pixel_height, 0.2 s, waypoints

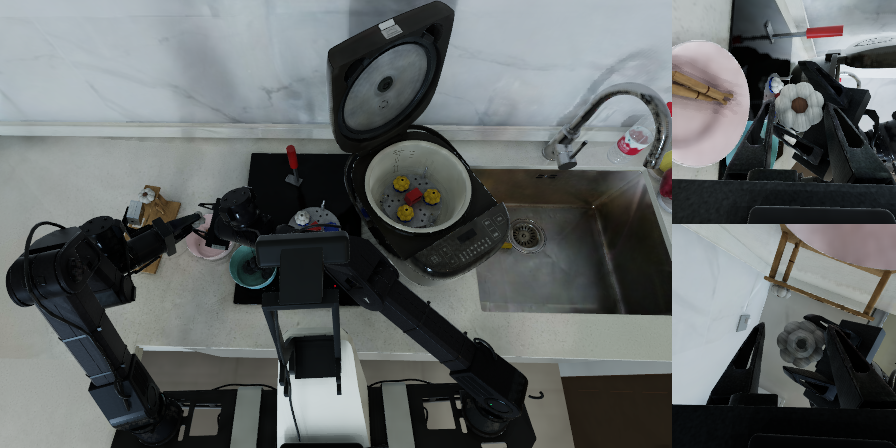R -312 774 339, -84 39 37, -24 34 -91, 51. L -323 769 330, 73 27 63, 30 -95 6, 38. Camera 1116, -1 92 39, 100 1 0

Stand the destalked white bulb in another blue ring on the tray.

R201219342500500500458 L196222347500501500462
